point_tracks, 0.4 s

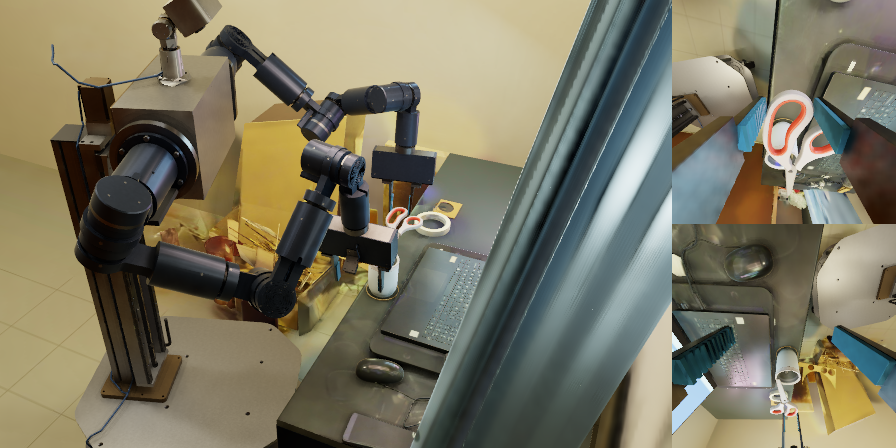R 50 121 1465, 6 72 69, -93 -21 31, 92. L 169 -42 1798, -4 90 43, 97 13 -19, 44. Camera 1131, 0 -83 -56
0: (356.8, 241.1, 1.382)
1: (383.8, 286.6, 1.448)
2: (335.0, 274.2, 1.482)
10: (403.8, 165.4, 1.747)
11: (412.2, 209.6, 1.792)
12: (388.2, 206.6, 1.804)

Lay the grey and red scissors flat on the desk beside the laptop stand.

0: (356.5, 242.4, 1.380)
1: (383.3, 288.0, 1.445)
2: (334.7, 275.8, 1.479)
10: (406.2, 152.1, 1.836)
11: (412.7, 193.8, 1.884)
12: (394.5, 192.8, 1.888)
